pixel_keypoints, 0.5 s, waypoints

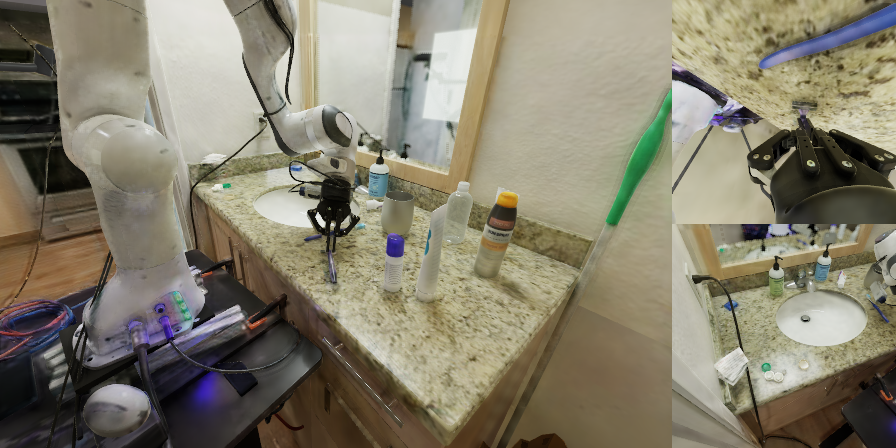R -14 56 674, -9 96 -25, 98 13 13, 11. Camera 383, 1 -89 -45

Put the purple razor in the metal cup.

R501424494493493496502494494
